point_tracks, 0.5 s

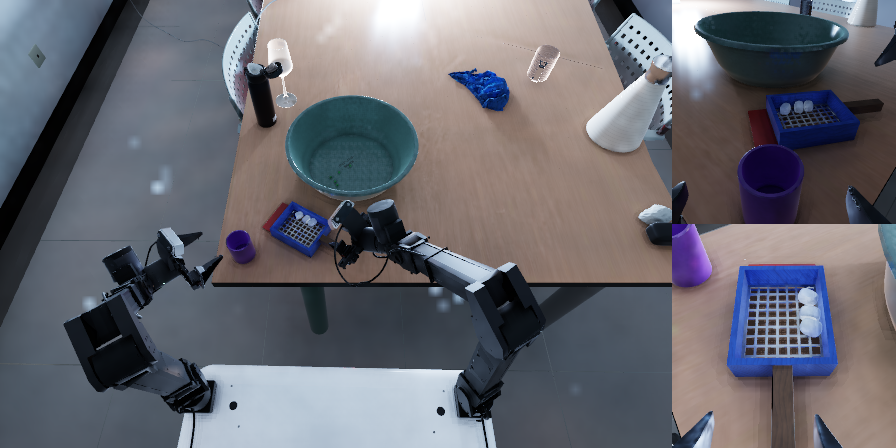R 9 32 995, -66 -5 75, 55 -71 44, 52. L -312 56 963, 74 -48 48, 67 62 -41, 86. Camera 980, -2 -52 -85
0: (375.0, 240.6, 0.905)
1: (331.8, 247.3, 0.979)
2: (347.5, 226.4, 1.011)
10: (160.1, 274.0, 0.905)
11: (219.2, 261.7, 0.941)
12: (195.5, 233.5, 0.985)

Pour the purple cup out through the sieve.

done
